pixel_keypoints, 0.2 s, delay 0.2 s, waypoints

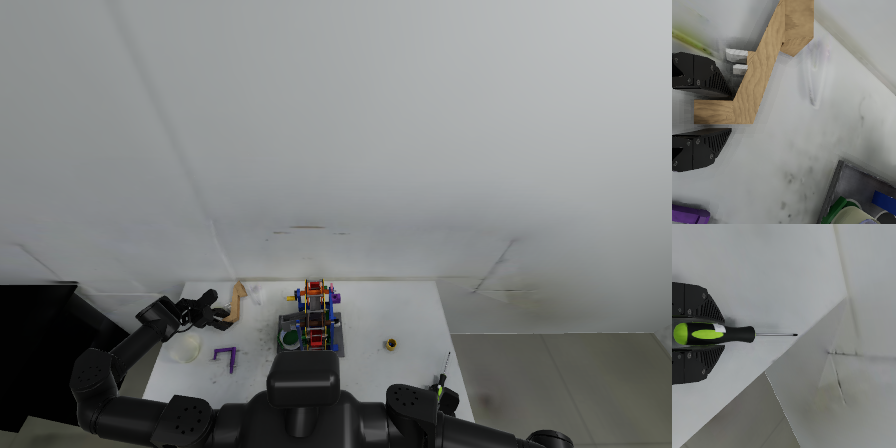R 380 611 1047, 34 -4 94, 88 37 -31, 25. L -467 417 1238, 39 42 82, 50 65 -57, 37. Camera 1232, 2 -67 -74

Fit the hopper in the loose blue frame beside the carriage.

R602781511599748506605752513 L372637500394646509392640492
